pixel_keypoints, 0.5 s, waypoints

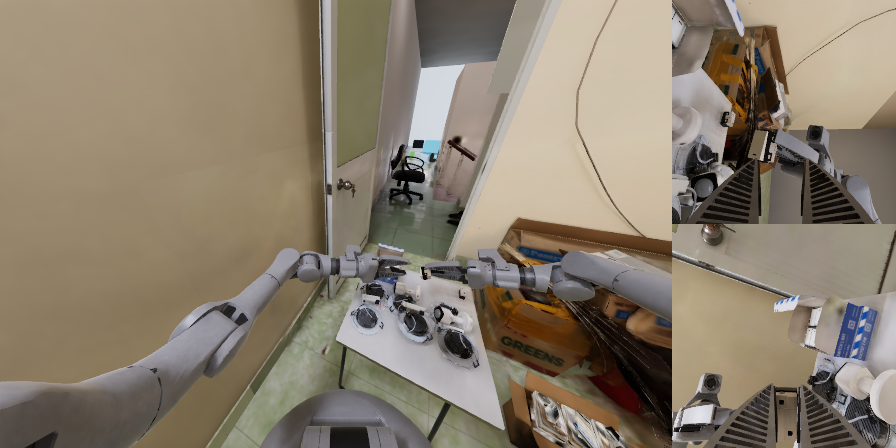R 349 168 698, -81 6 58, 42 75 51, 21. L 241 153 665, 98 6 17, 14 -84 -52, 41. Base. Camera 686, -1 -86 -50

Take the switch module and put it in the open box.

R630579493591561496591570488 L534562508568551503563573510 B500500499
